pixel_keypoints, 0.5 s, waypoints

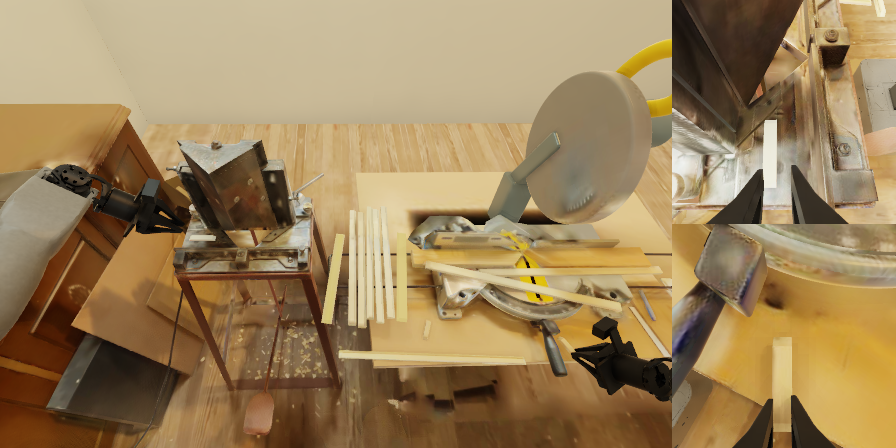R 556 300 761, -28 8 96, 88 -37 29, 11. L -361 6 757, 73 38 56, 1 82 -57, 17. Base. Head 0 56. Camera 823, 1 -58 -81

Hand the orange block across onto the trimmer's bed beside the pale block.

R833722393759697411765690408 L274504397334554401341519418 B500500500
